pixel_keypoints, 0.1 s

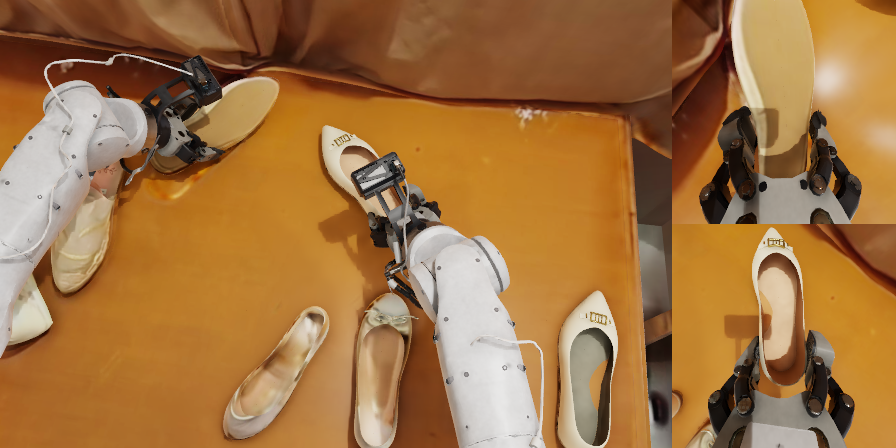R 85 -25 930, -25 -38 89, 88 -47 5, 60. L -220 -150 1006, 44 -9 89, 56 81 -19, 74. Camera 911, 0 -38 -92

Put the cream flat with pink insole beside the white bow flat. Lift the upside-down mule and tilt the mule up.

R591541465551496470575479467 L312368464377382470360342459
